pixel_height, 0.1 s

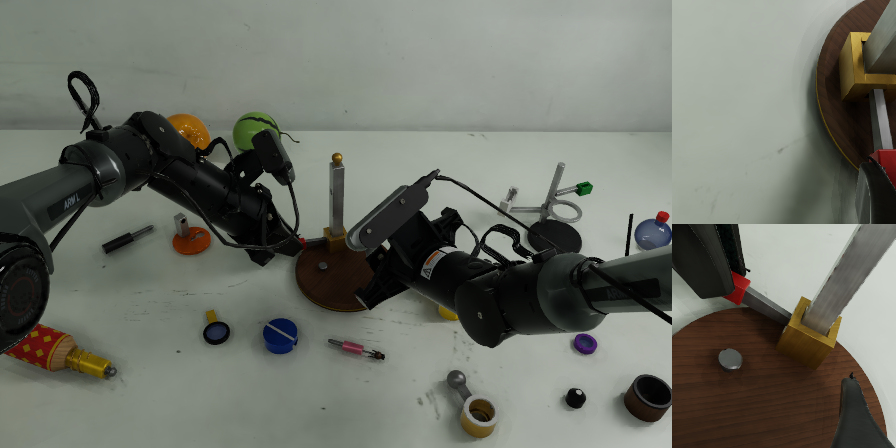R 56 474 492, -41 44 80, 73 -36 58, 25. L -51 491 505, 63 76 18, 32 -4 -95, 10. Camera 527, 1 67 74, 100 -1 0

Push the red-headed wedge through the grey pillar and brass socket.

R378241053500500500500 L297241035500499500490
